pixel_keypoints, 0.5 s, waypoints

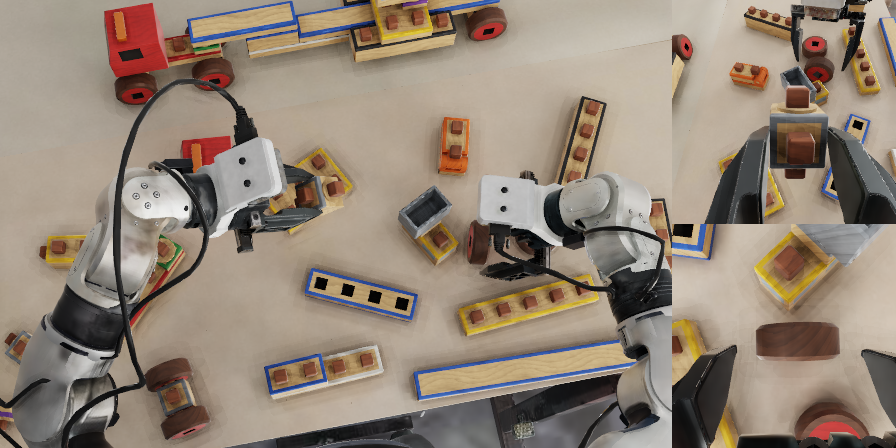R 177 17 929, -50 24 83, 9 -94 33, 75. L -27 -28 792, 82 -7 56, 21 96 -19, 31. Camera 929, 0 -32 -95

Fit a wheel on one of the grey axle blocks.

R723485511648559517649492503 L359467500475472504470443496
